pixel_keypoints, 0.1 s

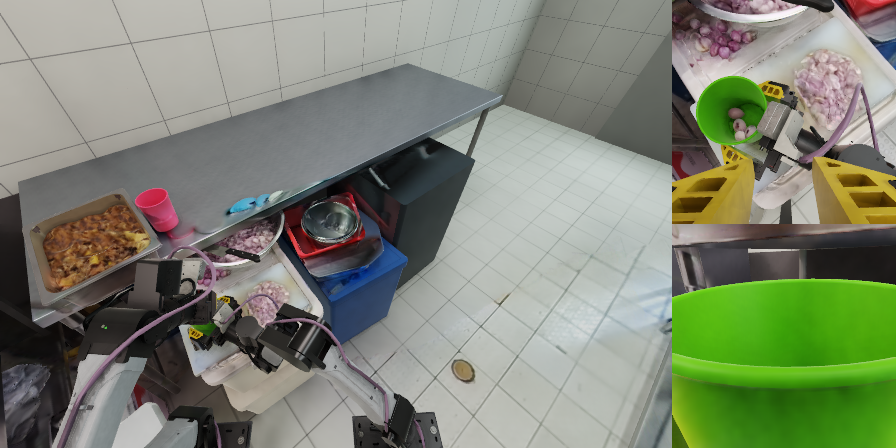R -381 271 857, -90 -34 26, 42 -64 64, 94. L -307 174 661, -3 9 100, 100 -2 3, 30. Camera 877, 1 -70 -71

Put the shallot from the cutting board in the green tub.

R408663481359665482388611489 L338631500375614500356615500
